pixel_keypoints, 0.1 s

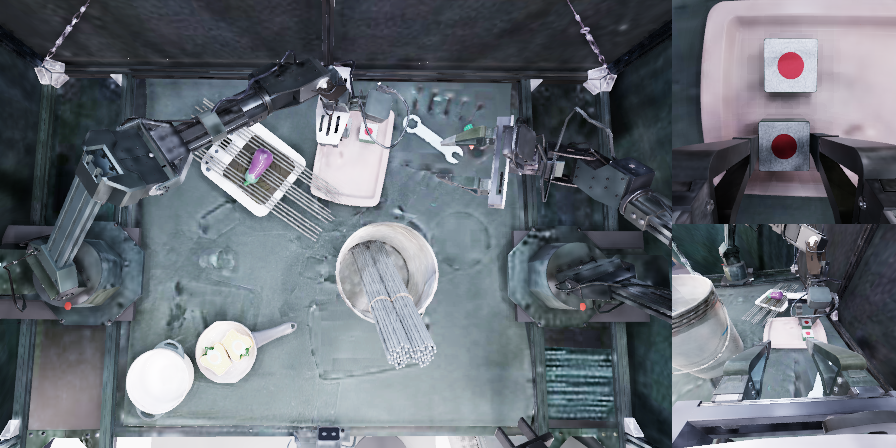R 191 -113 740, -94 -11 34, 15 -98 11, 52. L 14 -209 891, 24 16 96, -17 98 -12, 36. Camera 882, 2 -12 -99

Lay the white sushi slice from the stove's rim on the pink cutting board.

R681410500606436500610373500 L491316500503378499509329501
